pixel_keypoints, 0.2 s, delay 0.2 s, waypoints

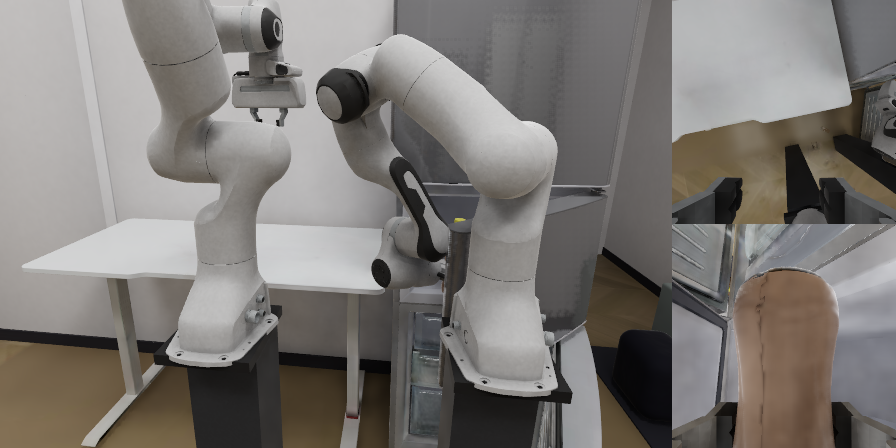R 334 120 1158, 80 1 59, -58 -21 79, 55. L -175 -267 1081, 0 96 29, 94 10 -33, 50. Camera 937, 0 -96 -28

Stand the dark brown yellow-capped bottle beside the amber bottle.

R607565533636564550626558521 L432276500446349500422348500
